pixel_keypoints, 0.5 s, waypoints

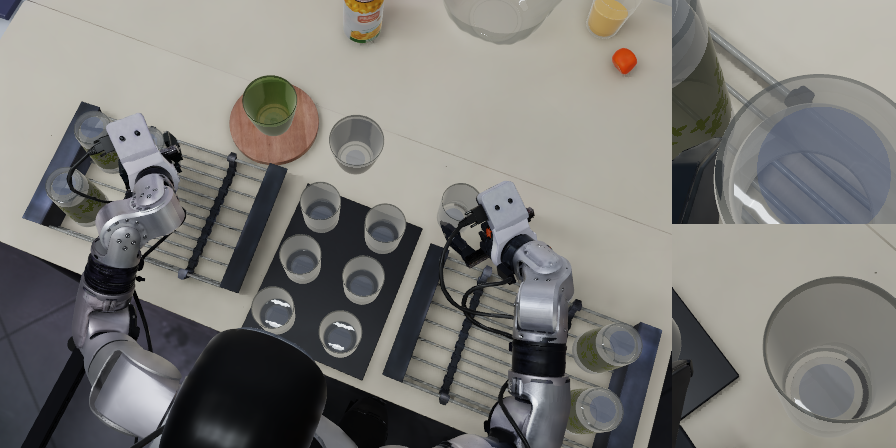R 188 -16 959, -41 -46 78, 87 -46 19, 77. L -271 -115 980, -28 -58 76, 93 -37 6, 53. Camera 1020, 0 -30 -95

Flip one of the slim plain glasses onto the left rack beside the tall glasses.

R691544493613502499669458493 L319444499317373497295387497
